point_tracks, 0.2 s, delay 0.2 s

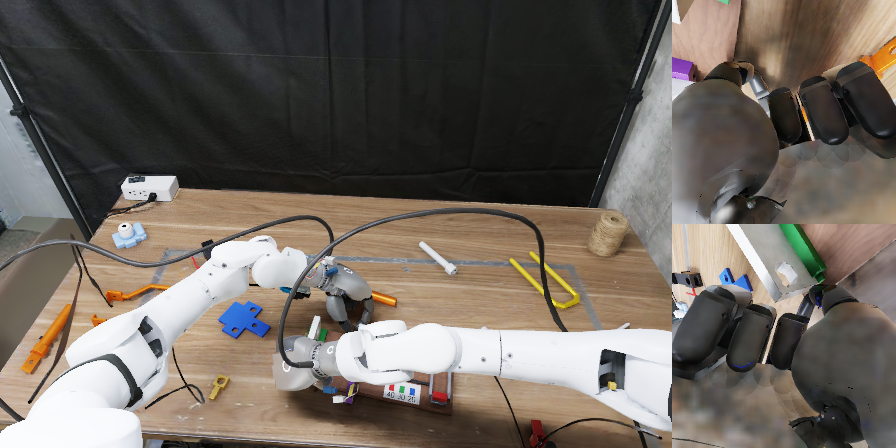R -63 295 884, 13 16 98, 97 16 -16, 0, tips -63 -159 224, -63 -162 224, -31 -138 134, -12 -143 127, 7 -146 125. L 46 229 983, 3 89 45, 68 -35 65, 0, tips -44 167 213, -46 173 215, -18 147 127, 0 152 117, 17 159 112. Camera 836, 1 -75 -66
0: (288.7, 388.2, 0.766)
1: (298.3, 375.4, 0.885)
2: (308.2, 377.6, 0.882)
3: (-0.063, -0.159, 0.224)
4: (-0.063, -0.162, 0.224)
5: (-0.031, -0.138, 0.134)
6: (-0.012, -0.143, 0.127)
7: (0.007, -0.146, 0.125)
10: (356.4, 283.8, 0.929)
11: (360.1, 327.9, 0.990)
12: (354.1, 332.6, 0.977)
13: (-0.044, 0.167, 0.213)
14: (-0.046, 0.173, 0.215)
15: (-0.018, 0.147, 0.127)
16: (0.000, 0.152, 0.117)
17: (0.017, 0.159, 0.112)

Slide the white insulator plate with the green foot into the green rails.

0: (288.6, 389.8, 0.766)
1: (298.1, 377.0, 0.884)
2: (308.1, 379.2, 0.881)
3: (-0.063, -0.158, 0.224)
10: (356.6, 289.5, 0.935)
11: (360.2, 333.2, 0.995)
12: (354.2, 337.9, 0.982)
13: (-0.044, 0.166, 0.214)
14: (-0.046, 0.172, 0.215)
16: (0.000, 0.153, 0.117)
